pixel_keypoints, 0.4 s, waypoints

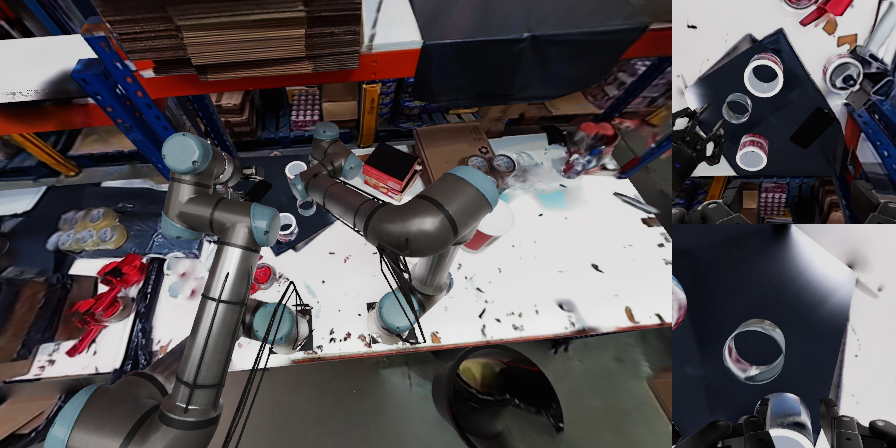R -101 -98 1093, -24 62 75, 65 67 -34, 45. L -271 -132 806, -1 -2 100, -100 7 -1, 87. Camera 1815, -2 -47 -88

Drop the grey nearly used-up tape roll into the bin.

R485429550474453546485471541 L391421500386434500426430500
